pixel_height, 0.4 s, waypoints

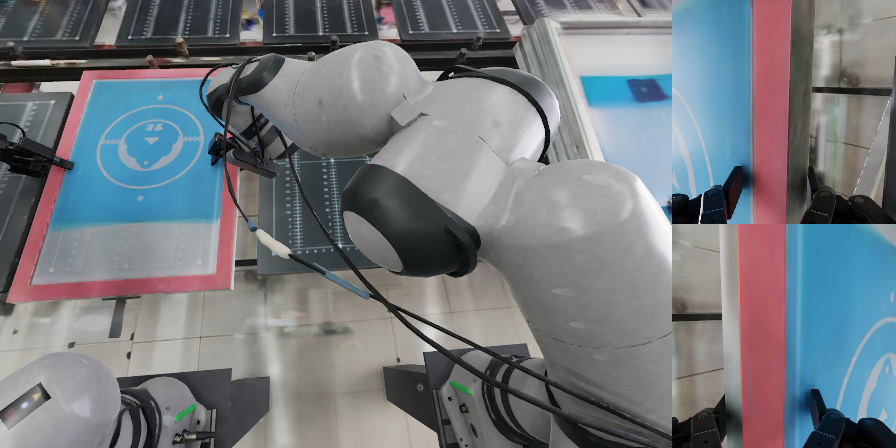R -265 689 465, -67 74 -6, -74 -67 -7, 65. L -666 687 440, 67 74 5, -74 67 -5, 56. Camera 703, 4 92 40, 100 -4 0

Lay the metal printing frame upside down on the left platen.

R226165016500501500485 L065170016500500500494
